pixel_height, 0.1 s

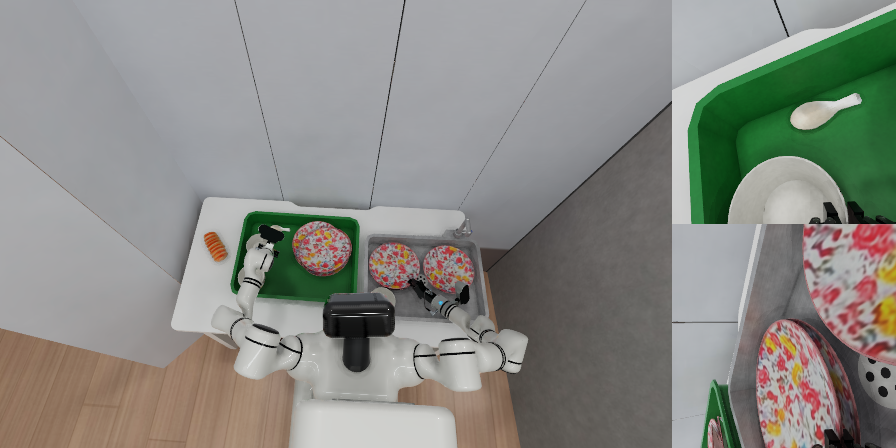R 304 1391 450, -55 47 69, 27 88 -39, 4. L -273 1378 591, -11 86 50, 91 29 -30, 13. Camera 1435, 0 89 46, 100 0 0

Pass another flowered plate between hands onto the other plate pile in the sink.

R411282049490489491519 L270249057500501500487
